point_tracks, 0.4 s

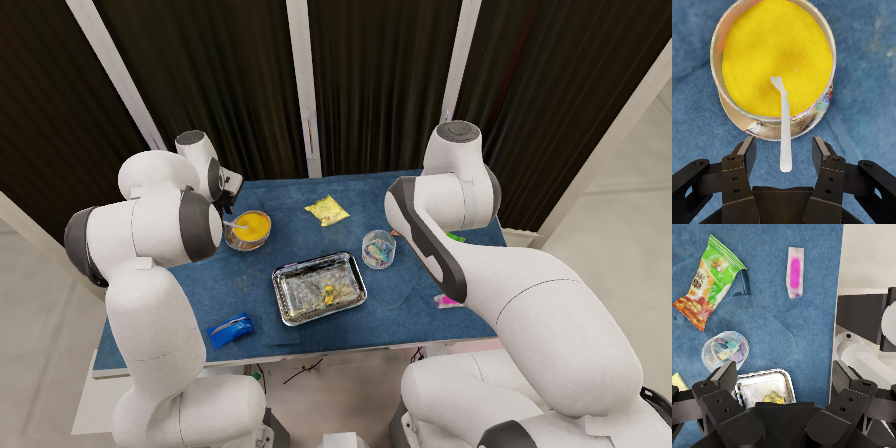R 212 34 927, 4 57 82, 10 82 -57, 85. L -342 -19 1246, 4 58 81, -21 80 -57, 50. Camera 1101, -3 -57 -82
0: (436.8, 207.3, 0.828)
1: (423.1, 220.1, 0.957)
2: (433.5, 258.5, 0.897)
10: (214.2, 192.6, 1.148)
11: (220.9, 226.9, 1.226)
12: (229.2, 209.0, 1.265)

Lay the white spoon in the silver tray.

10: (217.1, 197.3, 1.162)
11: (223.7, 230.5, 1.241)
12: (231.1, 212.4, 1.280)
